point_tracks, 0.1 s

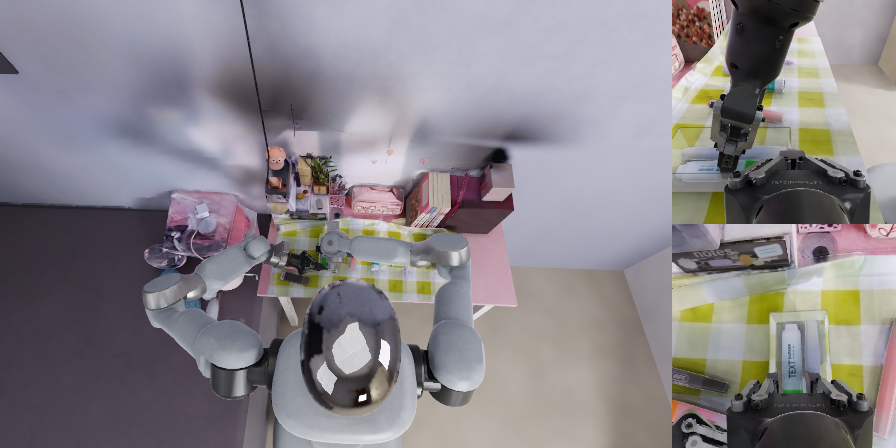R -41 111 1452, -13 15 98, 99 8 12, 31. L -38 172 1405, 82 28 50, -1 88 -47, 1. Camera 1361, 0 -47 -88
0: (328.9, 249.3, 1.335)
1: (319.2, 251.5, 1.449)
2: (331.9, 252.4, 1.455)
10: (299.0, 261.8, 1.345)
11: (326.2, 271.5, 1.400)
12: (326.3, 266.2, 1.410)

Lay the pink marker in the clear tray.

0: (329.2, 248.8, 1.330)
1: (318.3, 251.0, 1.444)
2: (333.3, 252.0, 1.451)
10: (298.8, 262.1, 1.346)
11: (325.9, 271.6, 1.401)
12: (326.0, 266.8, 1.411)
